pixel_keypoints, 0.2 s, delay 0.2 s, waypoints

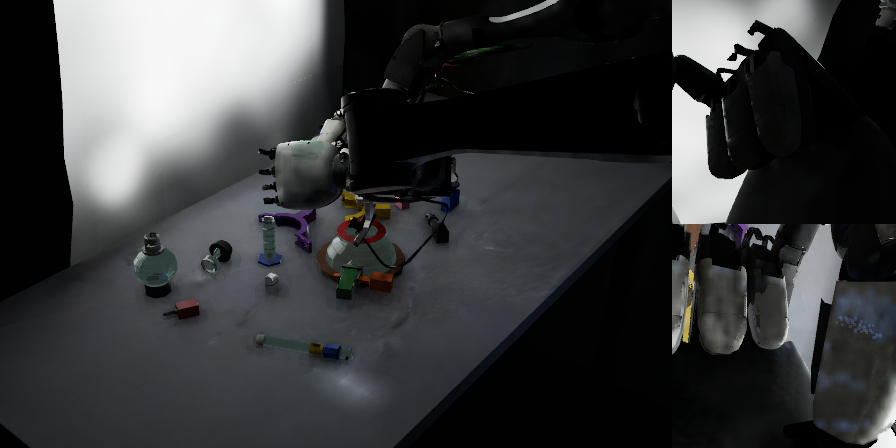R -20 -107 1318, -94 11 -32, 4 -90 -44, 9, tips 44 90 65, 45 55 70, 27 74 5, 40 74 -9, 51 73 -27. L -41 -95 1290, -15 -64 75, -99 14 -7, 14, tips 36 -92 67, 35 -52 68, 12 -75 5, 24 -76 -10, 38 -77 -26. Camera 737, 0 -86 -51

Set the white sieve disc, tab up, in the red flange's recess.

R560386502487405500487387503i500500500 L483480502455407501490400502t500495502i500504501
